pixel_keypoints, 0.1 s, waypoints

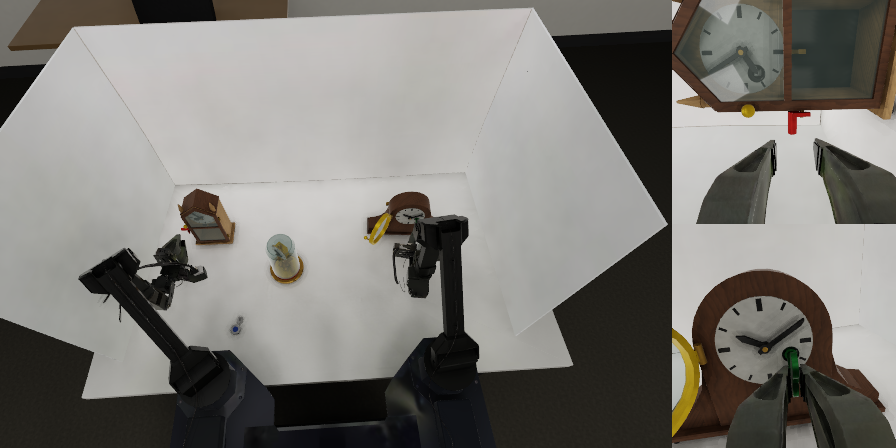R 259 17 1155, 11 -84 53, 99 10 -5, 5. L -496 53 1149, 5 -84 54, 2 55 84, 29. Camera 1092, -2 -53 -85

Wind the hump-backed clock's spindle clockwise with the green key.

R582557496579506495582510502 L334576500349531503342518496
